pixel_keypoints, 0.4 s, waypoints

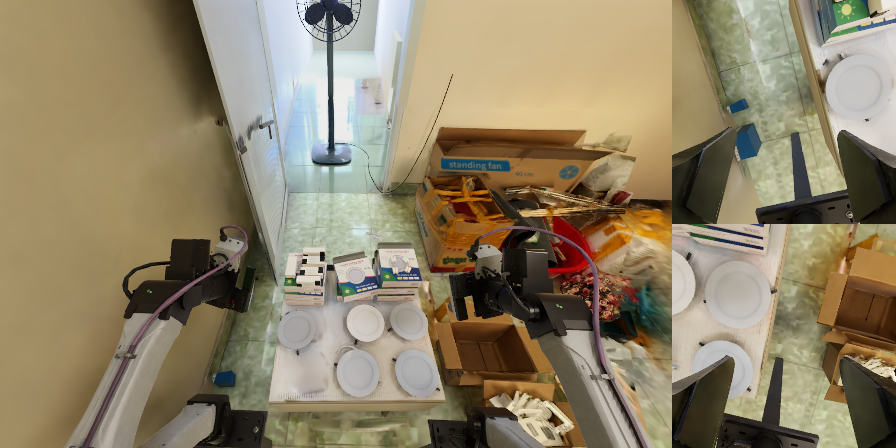R 327 193 654, -13 8 99, 98 -15 14, 87. L -254 176 673, 19 8 98, 95 22 -20, 85. Camera 837, 0 -69 -72

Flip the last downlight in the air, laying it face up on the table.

done
